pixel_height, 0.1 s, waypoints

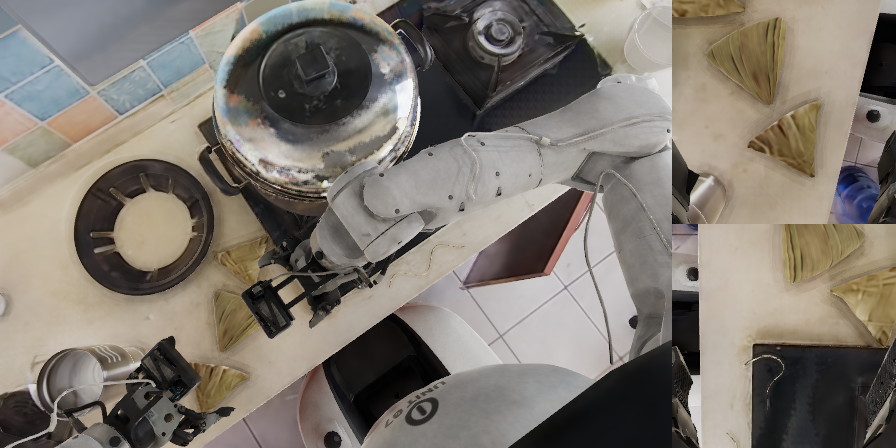R -72 711 29, -48 79 -37, -59 1 81, 116. L -200 701 -90, 44 76 47, 72 1 -69, 119. Camera 870, 0 98 19, 100 0 0

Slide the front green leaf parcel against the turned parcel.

R291293162500500501501 L201373168500500500501
